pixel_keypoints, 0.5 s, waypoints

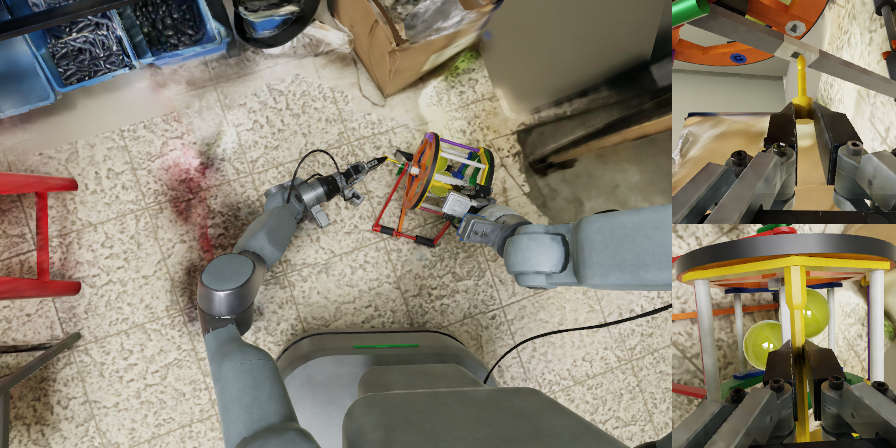R 261 -82 840, -17 -46 87, 27 -87 -41, 8. L 126 -171 992, 88 -45 18, -11 17 98, 12. Camera 1105, 9 -5 -100

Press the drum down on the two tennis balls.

R643477496614451496617438501 L511435496548404491550400503
